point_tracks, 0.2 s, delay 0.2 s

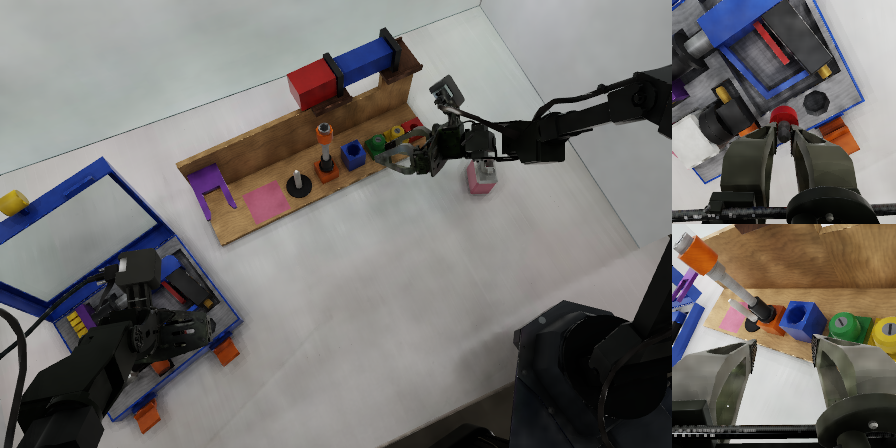R 90 -127 767, -85 -1 52, 46 -47 75, 45. L -249 168 653, -8 21 98, 98 -13 11, 11. Camera 763, -1 -35 -94
0: (453.5, 147.3, 0.705)
1: (379.3, 159.0, 0.743)
2: (393.1, 146.4, 0.792)
10: (143.9, 339.3, 0.536)
11: (182.2, 333.3, 0.654)
12: (161.5, 336.5, 0.651)

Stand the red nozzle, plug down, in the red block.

0: (450.3, 155.5, 0.690)
1: (373.6, 163.8, 0.718)
2: (386.4, 154.5, 0.771)
10: (150.5, 346.4, 0.530)
11: (182.1, 331.6, 0.650)
12: (168.3, 332.8, 0.648)
